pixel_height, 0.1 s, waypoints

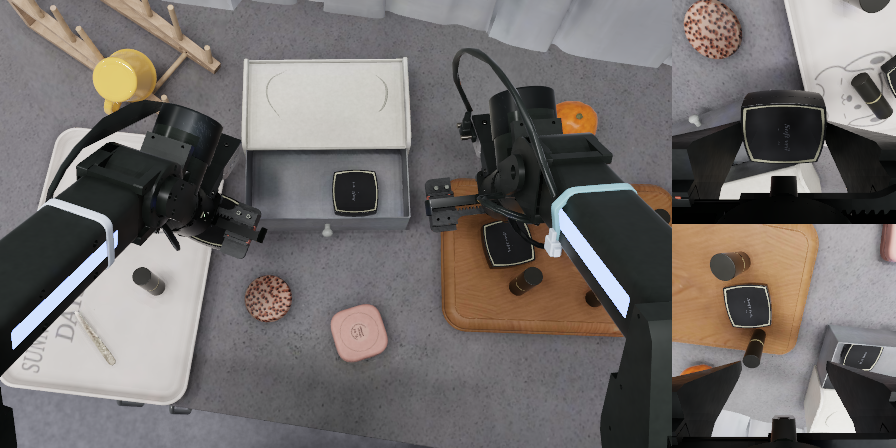R 188 749 250, -2 98 19, -99 1 -12, 89. L -153 758 232, 8 98 17, -93 1 37, 67. Camera 890, 0 96 29, 100 0 0

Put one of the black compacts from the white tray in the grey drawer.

R500213140500501500501 L223211134501490501488
